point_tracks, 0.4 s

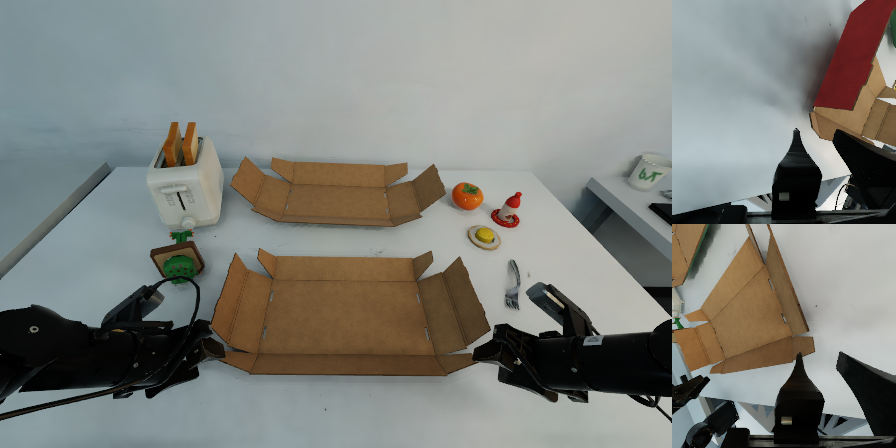R 238 210 425, -41 41 81, 78 62 8, 44. L -196 202 420, 38 42 82, 80 -60 -6, 45. Camera 512, 2 -73 -68
0: (583.4, 361.7, 0.328)
1: (478.2, 350.7, 0.423)
2: (509.8, 375.5, 0.428)
10: (123.8, 356.8, 0.321)
11: (221.2, 347.4, 0.418)
12: (187.8, 372.1, 0.422)

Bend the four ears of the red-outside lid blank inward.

0: (549.1, 359.8, 0.358)
1: (458.1, 349.0, 0.454)
2: (487.6, 371.6, 0.460)
10: (154.6, 354.6, 0.353)
11: (238.5, 345.9, 0.450)
12: (206.9, 369.2, 0.454)
